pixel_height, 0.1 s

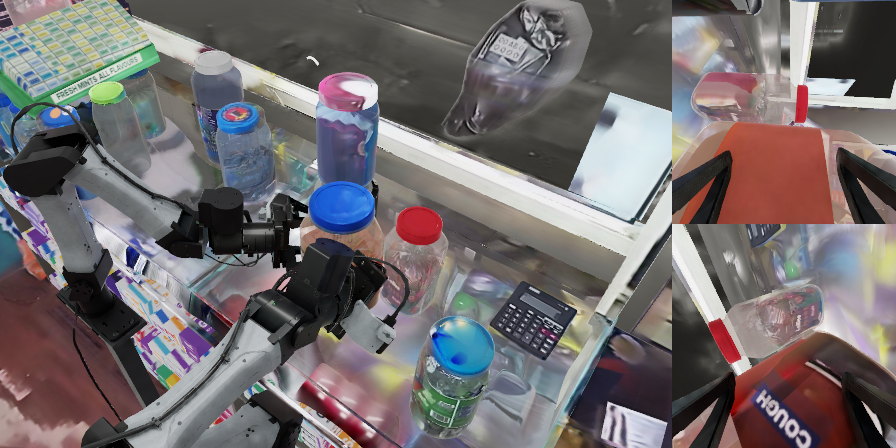R 52 658 528, 50 56 66, -53 80 -28, 90. L -27 654 650, 98 12 16, 11 -99 7, 90. Camera 852, 0 69 72, 100 0 0

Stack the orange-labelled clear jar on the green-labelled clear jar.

R355262255510482502499 L325238263500519494499
